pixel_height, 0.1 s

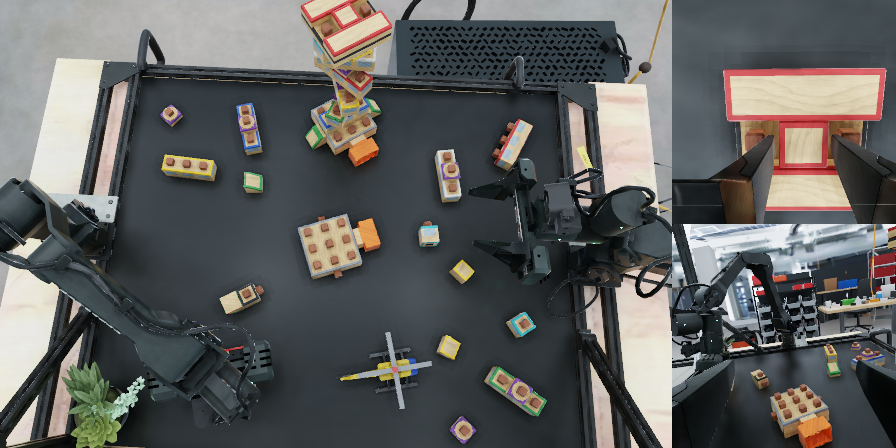R 211 750 229, -99 -10 4, 2 15 99, 80. L -194 921 0, 3 99 -16, -98 0 -18, 37. Camera 959, 0 96 28, 100 0 0

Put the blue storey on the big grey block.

R478218209500500500500 L221377053499500500499
